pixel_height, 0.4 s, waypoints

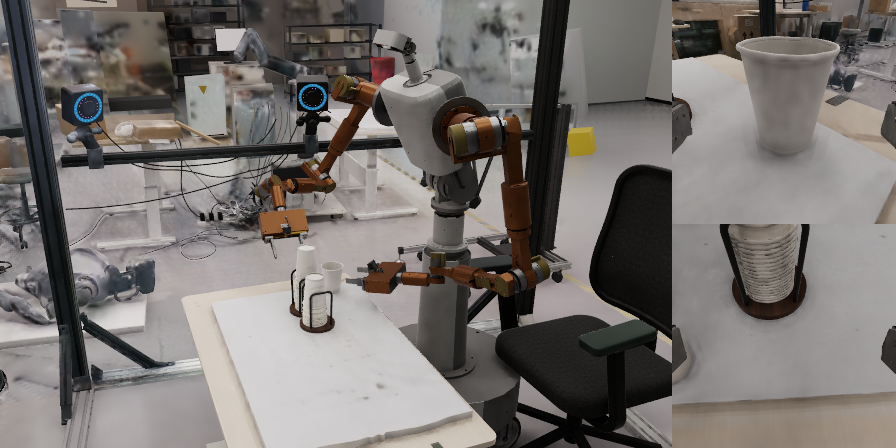R -156 815 1952, 21 67 -71, -96 0 -28, 84. L 64 881 1920, -90 13 42, 42 -1 91, 83. Camera 976, 0 34 94, 100 0 0

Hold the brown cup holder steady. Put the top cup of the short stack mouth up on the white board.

done
